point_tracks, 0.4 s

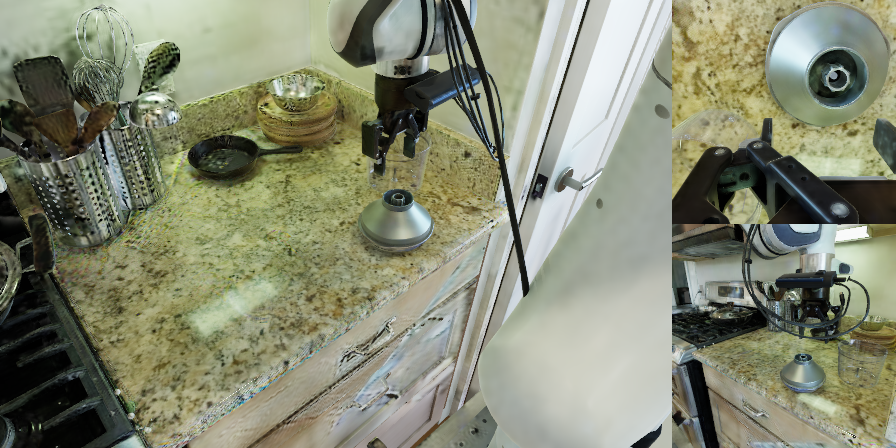R 103 -106 837, 3 78 63, -72 45 -53, 75. Camera 580, 0 -78 -63
0: (397.9, 98.4, 0.762)
1: (411.8, 153.0, 0.862)
2: (376.4, 173.9, 0.812)

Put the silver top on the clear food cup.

0: (412.7, 115.4, 0.729)
1: (425.6, 171.7, 0.827)
2: (385.2, 191.1, 0.782)
